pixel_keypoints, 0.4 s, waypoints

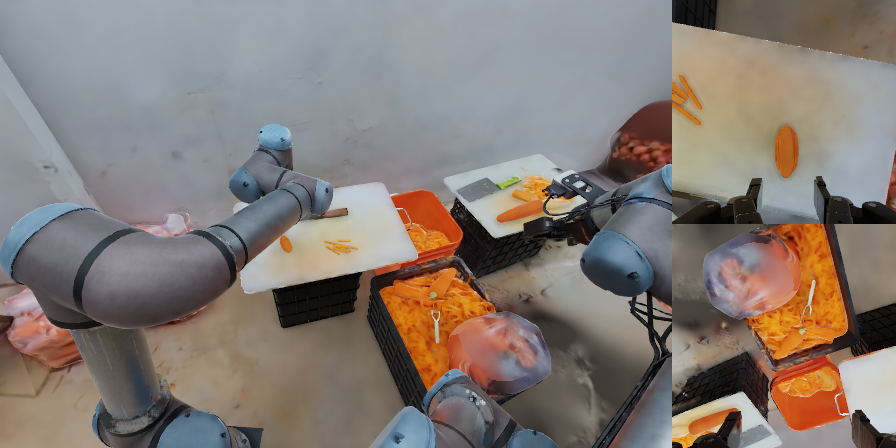R 438 31 724, -4 25 97, -100 -9 -2, 88. L -159 -11 1047, -6 62 78, -91 29 -30, 45. Camera 1326, 3 -67 -74

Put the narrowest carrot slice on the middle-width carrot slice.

L444449491438494493456486490
